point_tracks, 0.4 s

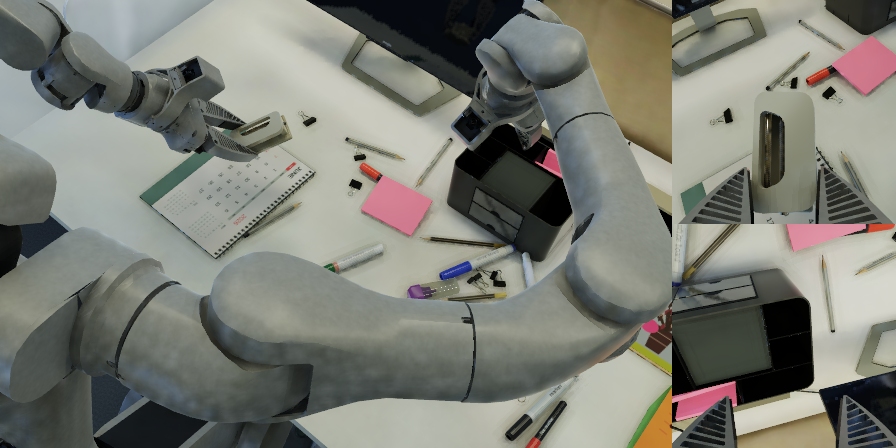R 263 -156 1168, 18 12 98, -67 -71 21, 81. L -152 -136 1237, 54 18 82, 34 85 -41, 51. Camera 1074, 1 -57 -82
0: (510.5, 101.3, 1.051)
1: (530.4, 145.4, 1.158)
2: (483.6, 100.4, 1.179)
10: (191.5, 118.9, 1.138)
11: (249.1, 158.0, 1.222)
12: (236.2, 123.2, 1.251)

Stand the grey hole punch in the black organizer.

0: (486.8, 80.8, 1.045)
1: (492.9, 134.3, 1.156)
2: (452.6, 83.1, 1.170)
10: (194.9, 116.6, 1.126)
11: (253.8, 149.2, 1.212)
12: (247.9, 120.8, 1.229)
